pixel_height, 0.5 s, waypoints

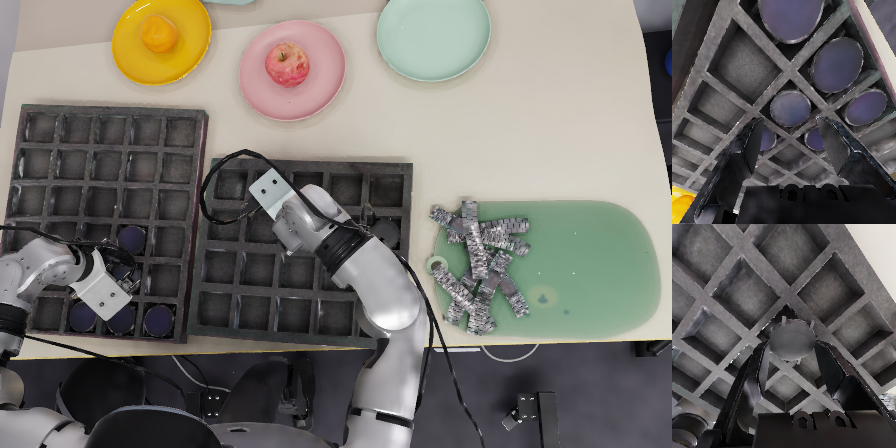R -180 810 186, -20 96 22, 76 1 64, 47. L -485 813 119, 0 100 0, -76 -1 -65, 58. Camera 867, -15 96 22, 99 16 0

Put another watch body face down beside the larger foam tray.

R300226055501499500489 L120276043500500500501
